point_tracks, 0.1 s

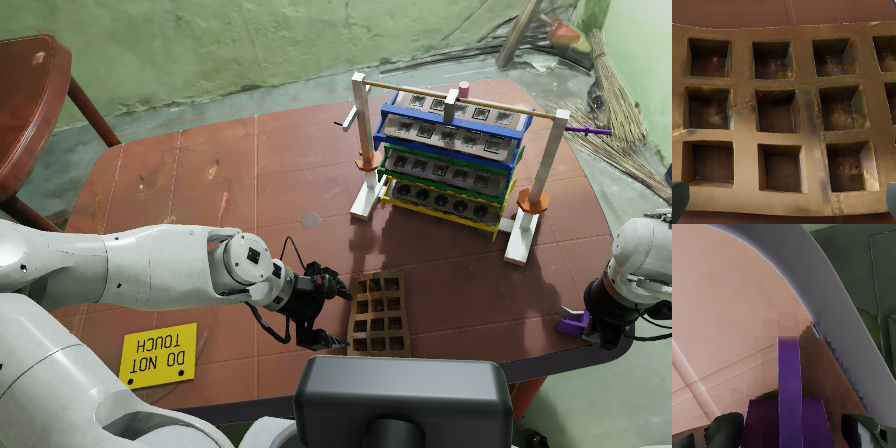R 428 168 809, 6 53 84, -35 80 -48, 42. L 13 172 848, 68 45 58, -9 83 -55, 82. Camera 851, -14 -55 -82
0: (615.6, 293.0, 0.707)
1: (586.7, 305.5, 0.824)
2: (583.2, 338.1, 0.794)
10: (294.8, 295.0, 0.778)
11: (341.1, 347.0, 0.820)
12: (345.6, 293.5, 0.876)

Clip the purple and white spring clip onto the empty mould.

0: (615.1, 292.8, 0.708)
1: (585.1, 316.0, 0.814)
2: (584.0, 326.6, 0.804)
10: (294.8, 295.0, 0.778)
11: (341.1, 347.1, 0.820)
12: (345.7, 293.4, 0.876)
